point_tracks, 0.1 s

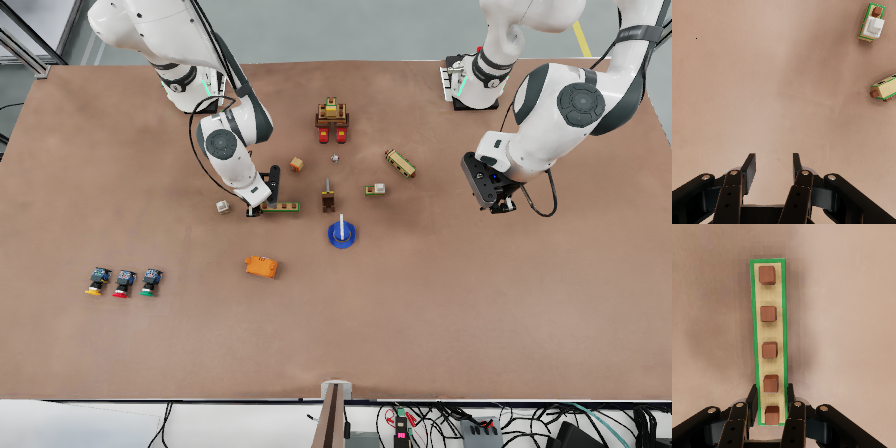R -250 -56 994, 1 34 94, -1 94 -34, 31. L 376 -63 783, 2 33 94, -27 -90 33, 41. Camera 928, -2 -33 -94
0: (249.7, 190.5, 0.882)
1: (260.5, 199.6, 1.003)
2: (259.1, 214.1, 0.986)
10: (504.9, 177.6, 0.670)
11: (476.4, 189.5, 0.793)
12: (486.6, 210.4, 0.773)

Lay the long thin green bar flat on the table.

0: (249.4, 188.4, 0.886)
1: (260.3, 202.3, 1.002)
2: (259.8, 207.9, 0.995)
10: (506.1, 176.6, 0.669)
11: (477.4, 188.6, 0.792)
12: (487.5, 209.3, 0.773)
